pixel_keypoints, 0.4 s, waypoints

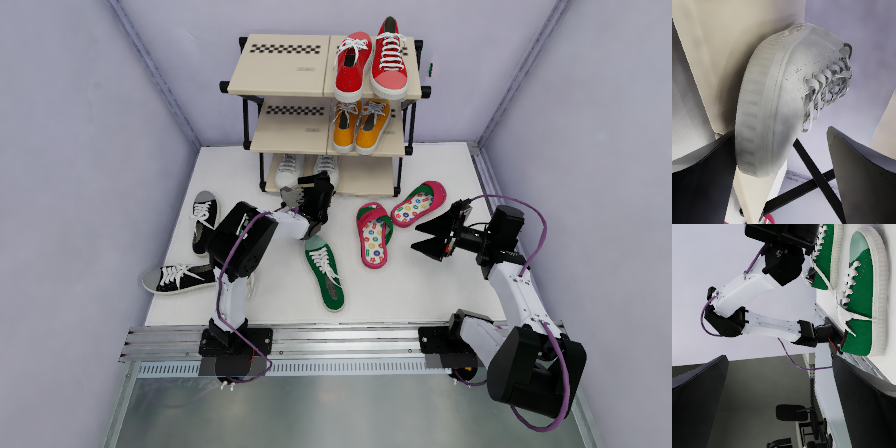R 211 30 715, -90 -30 31, 10 56 83, 87. L -42 -143 962, -14 -65 75, 0 -76 -65, 70. Camera 849, -1 -50 -86

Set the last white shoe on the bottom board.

R626537499576506504577531518 L491466464485419480487463479
